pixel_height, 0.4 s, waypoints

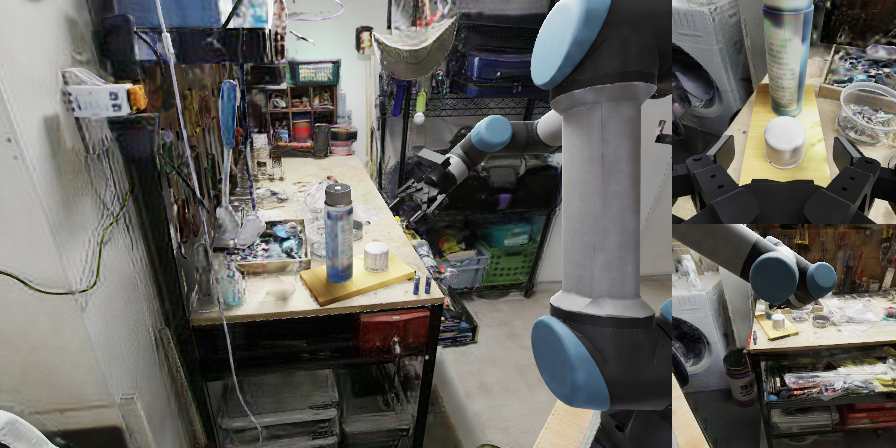R 163 409 887, -75 56 -36, -44 0 90, 85. Camera 560, -1 44 90, 100 1 0

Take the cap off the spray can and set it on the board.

done
